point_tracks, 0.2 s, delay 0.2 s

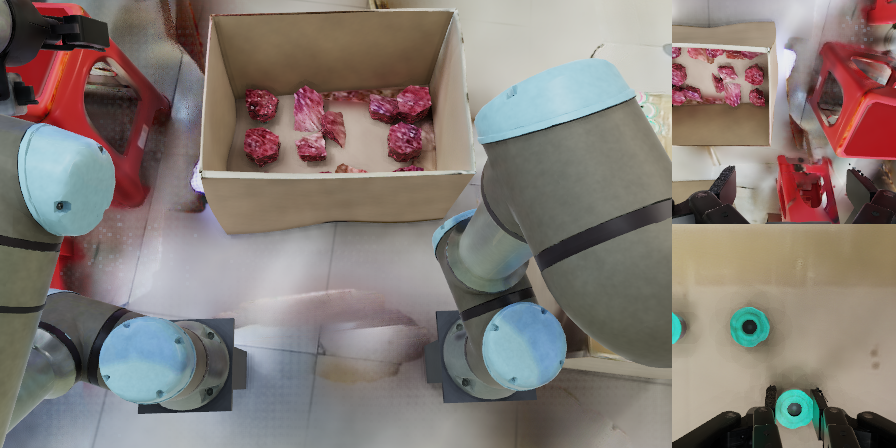R 524 10 997, 0 30 96, -10 95 -29, 30. L -334 -221 655, -1 -20 98, -100 4 -1, 87. Camera 1377, 0 -29 -96
0: (653.5, 208.6, 0.882)
1: (616.5, 216.7, 1.004)
2: (618.0, 242.3, 0.990)
10: (5.5, 27.4, 0.538)
11: (19.4, 44.7, 0.655)
12: (107.4, 41.7, 0.656)

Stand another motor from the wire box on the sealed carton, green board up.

0: (651.6, 209.3, 0.886)
1: (615.5, 224.9, 1.004)
2: (616.1, 235.1, 0.998)
10: (5.5, 27.4, 0.538)
11: (19.3, 44.7, 0.655)
12: (107.4, 41.7, 0.656)
